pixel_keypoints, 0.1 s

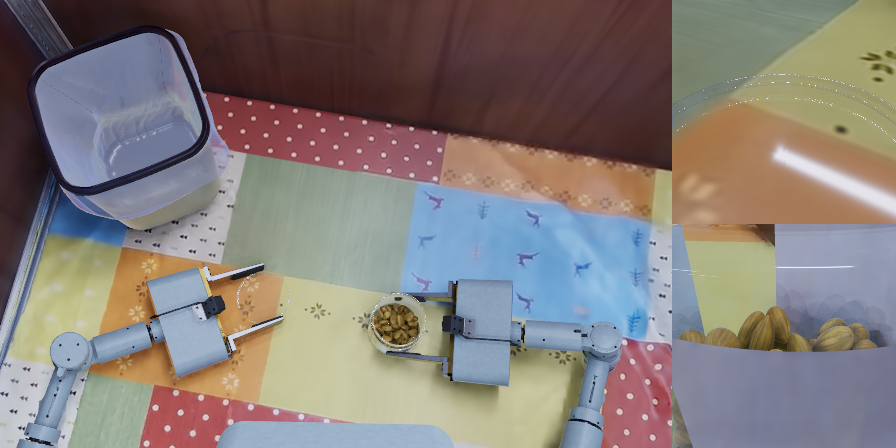R 98 160 1161, -96 -3 26, 10 -96 27, 84. L -115 116 1205, 91 -28 32, 36 89 -27, 85. Camera 1206, 0 -28 -96

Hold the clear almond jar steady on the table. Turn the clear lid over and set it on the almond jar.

R638659500559697501564606499 L359641500440648501420565499
